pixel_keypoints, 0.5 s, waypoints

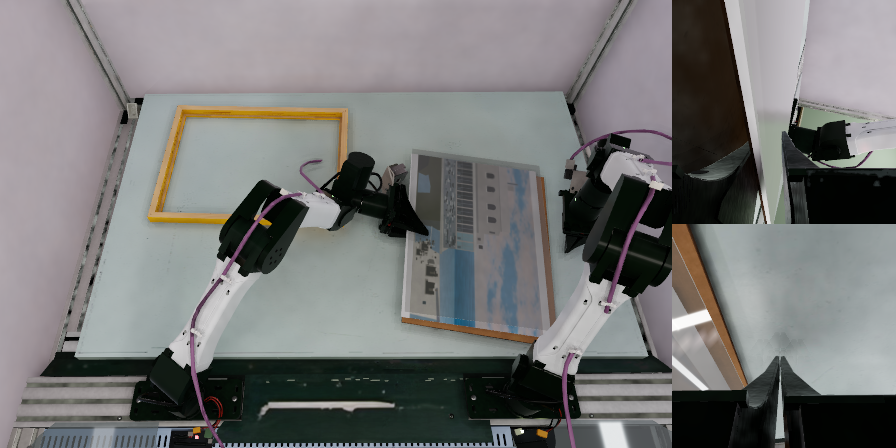R 492 44 1038, 4 47 88, 98 15 -13, 0. L 185 15 1051, 96 25 10, 22 -49 -84, 13. Camera 946, -1 -50 -86

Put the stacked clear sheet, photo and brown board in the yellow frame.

R754486494725525496735527496 L511472453570481444569488435
